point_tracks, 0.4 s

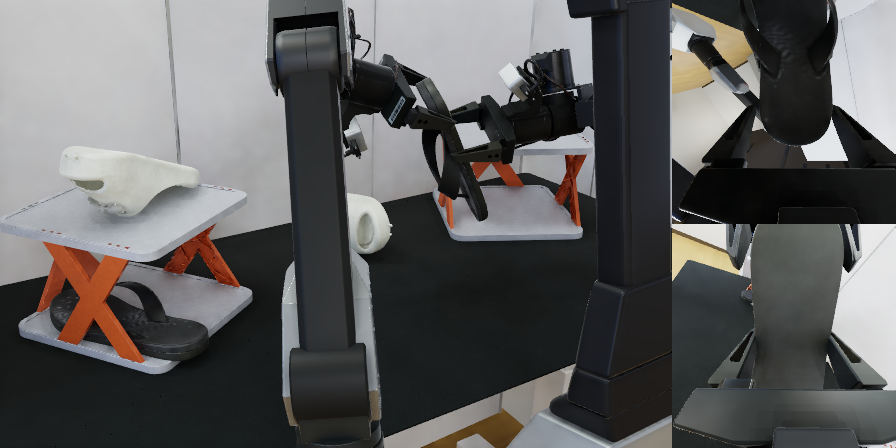R 168 -127 1117, -97 20 -11, -22 -71 67, 79. L 139 -171 1060, 88 14 46, -25 -69 68, 94. Camera 553, -1 -93 -38
0: (527.7, 123.1, 1.130)
1: (461.6, 159.8, 1.084)
2: (440.0, 117.2, 1.150)
10: (361.1, 82.8, 1.005)
11: (422.0, 79.0, 1.099)
12: (449.6, 126.3, 1.022)

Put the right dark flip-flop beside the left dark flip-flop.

0: (527.8, 123.2, 1.130)
1: (457.0, 150.8, 1.097)
2: (444.2, 125.5, 1.137)
10: (360.9, 84.0, 1.007)
11: (421.3, 80.6, 1.102)
12: (449.2, 128.0, 1.024)
